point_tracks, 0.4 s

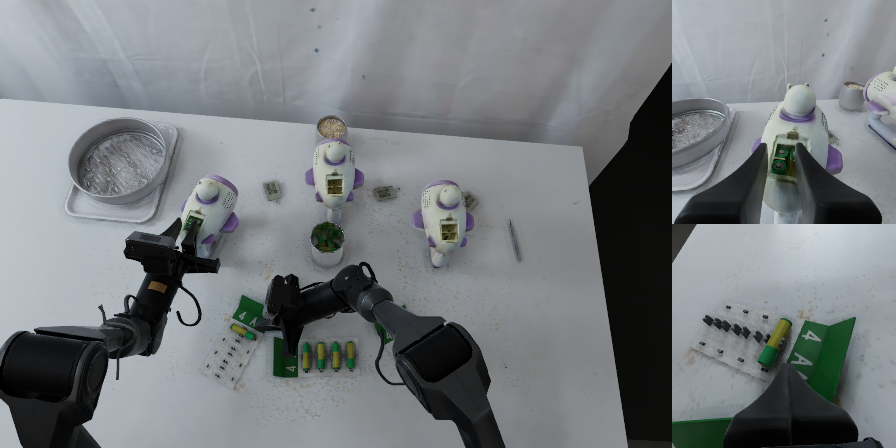R -141 196 1010, -77 40 49, -1 -79 62, 0. L -275 6 958, 16 -76 63, 99 16 -5, 22. Camera 1003, 2 -46 -89
0: (309.7, 305.8, 0.951)
1: (262.7, 330.4, 1.004)
2: (263.5, 321.0, 1.016)
10: (161.5, 281.9, 0.882)
11: (196.8, 229.2, 0.957)
12: (174.2, 225.5, 0.959)

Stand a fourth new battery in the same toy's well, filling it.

0: (308.8, 307.2, 0.953)
1: (262.5, 331.9, 1.007)
2: (263.4, 322.5, 1.020)
10: (160.1, 301.7, 0.837)
11: (200.2, 251.0, 0.922)
12: (178.2, 250.4, 0.932)
